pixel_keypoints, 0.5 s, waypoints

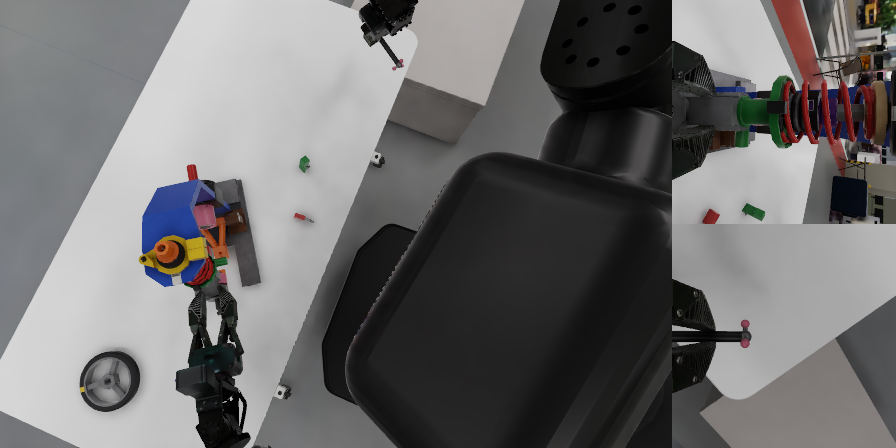R 97 -415 917, 4 -16 99, 83 -54 -12, 11. L -242 131 810, -21 -84 51, 97 -22 3, 26. Camera 958, 0 -18 -98

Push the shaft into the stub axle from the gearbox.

R521287445500325443507318454 L381690500383598499372602500
